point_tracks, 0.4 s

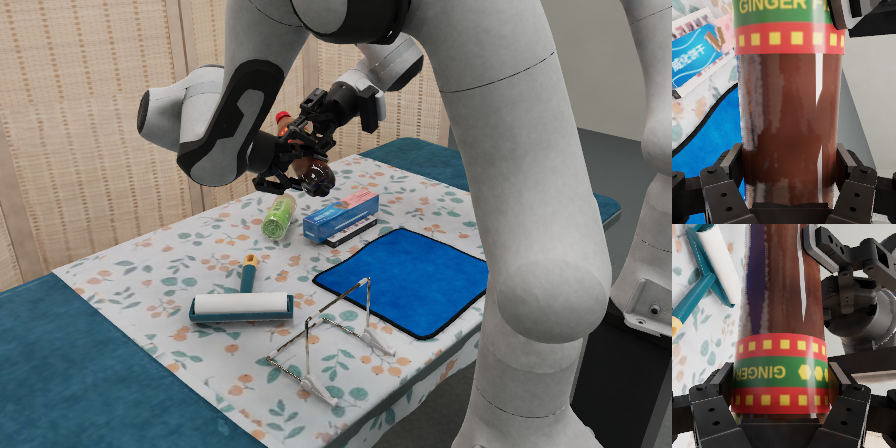R -73 -163 1176, -62 63 -47, -14 -68 -72, 61. L -46 -99 1109, 76 22 62, 55 -73 -41, 59. Camera 662, 0 -88 -47
0: (336.4, 108.6, 1.233)
1: (302.7, 157.0, 1.205)
2: (295.2, 125.2, 1.147)
10: (257.3, 151.9, 1.035)
11: (322.7, 154.3, 1.093)
12: (300.2, 186.8, 1.125)

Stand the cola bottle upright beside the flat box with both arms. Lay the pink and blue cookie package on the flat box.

0: (367.1, 87.3, 1.246)
1: (327.1, 129.0, 1.239)
2: (326.3, 119.3, 1.200)
10: (290.8, 159.7, 1.100)
11: (342.6, 162.5, 1.174)
12: (329.5, 171.9, 1.198)
